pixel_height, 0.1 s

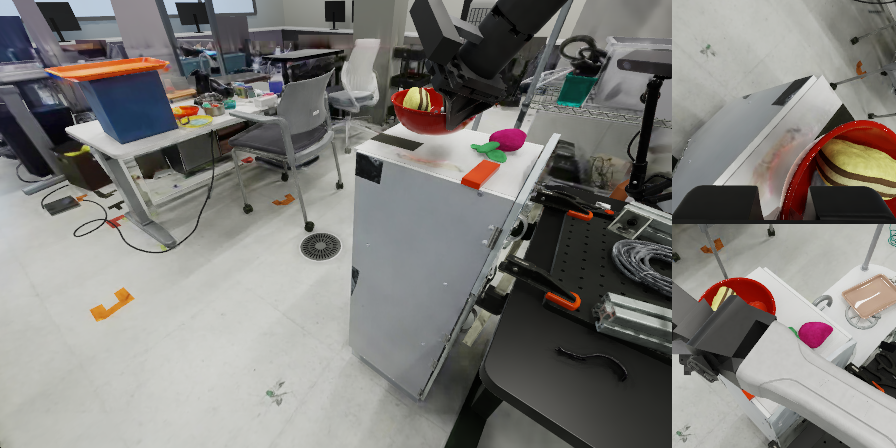R 188 148 444, -37 85 38, -10 -44 89, 5. Camera 226, -1 63 78, 100 1 0

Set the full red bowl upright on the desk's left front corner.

R454120082501500500495
